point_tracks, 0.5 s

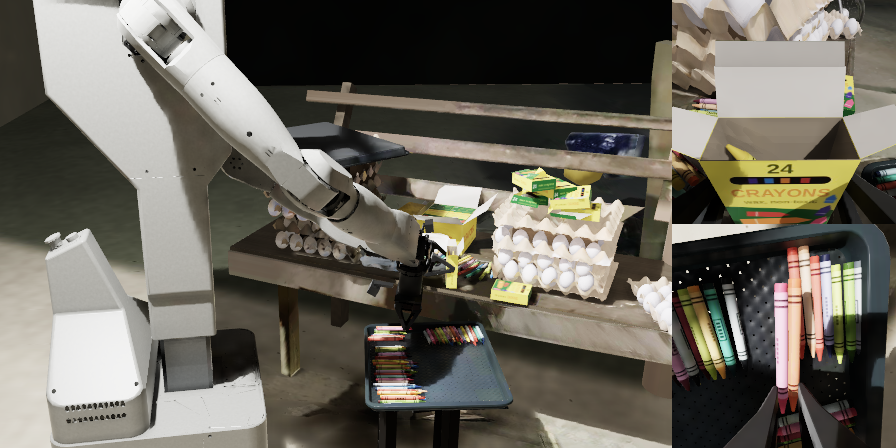R 177 254 1879, -7 94 33, 17 -31 93, 14. L 312 110 2030, 96 28 -2, -12 34 -93, 71. Base. Camera 856, 0 -94 -34
0: (410.8, 280.8, 1.840)
1: (405.3, 327.2, 1.863)
2: (406.3, 321.3, 1.895)
10: (407.8, 251.7, 2.032)
11: (450.4, 270.7, 1.988)
12: (449.5, 257.7, 2.072)
base: (0.000, 0.000, 0.000)

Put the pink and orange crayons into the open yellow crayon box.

0: (421.8, 251.6, 1.804)
1: (426.6, 294.5, 1.852)
2: (424.4, 290.2, 1.870)
10: (407.5, 252.2, 2.032)
11: (449.9, 271.2, 1.990)
12: (449.3, 258.8, 2.069)
